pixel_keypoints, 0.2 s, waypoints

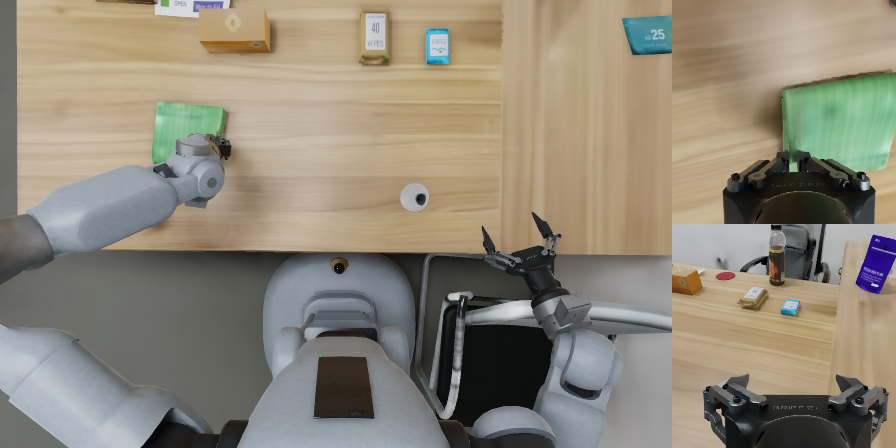R 347 -11 875, -22 -81 55, 96 -27 -1, 102. L -282 -203 1009, -12 -39 91, -98 -13 -18, 9. Camera 1061, 0 3 -100

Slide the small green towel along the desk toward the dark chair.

L381392502383373503392376501
